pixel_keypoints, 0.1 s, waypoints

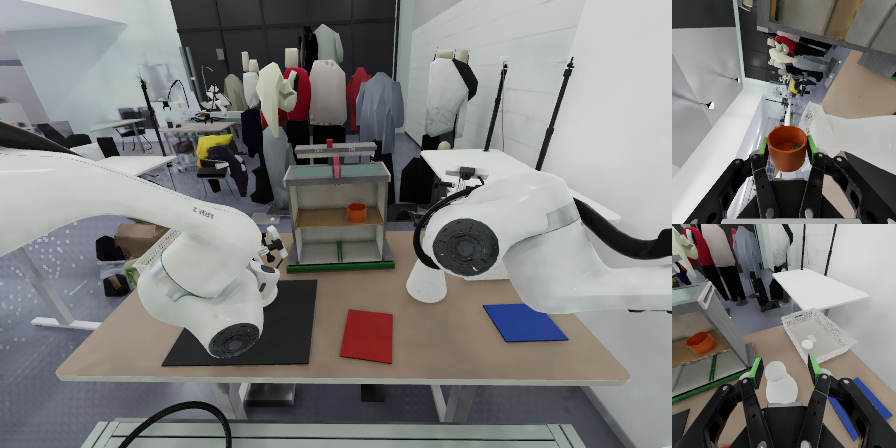R 258 -10 648, 32 -12 94, 94 12 -30, 68. L -261 23 681, -34 -41 84, 27 82 51, 57. Camera 547, -4 -88 -47

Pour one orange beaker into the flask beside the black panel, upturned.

R614504500590490502633497498 L399551505399522487394503519
